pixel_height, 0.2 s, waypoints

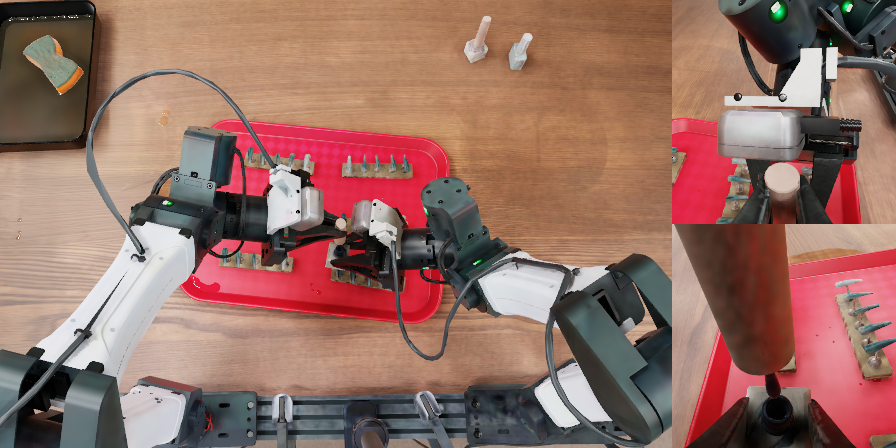R 8 809 202, -92 40 7, 15 17 97, 27. L -4 716 212, 94 35 0, 3 -7 -100, 13. Camera 891, 0 96 29, 100 0 0

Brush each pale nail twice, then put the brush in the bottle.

R344254081500500500473 L325223189503496501487
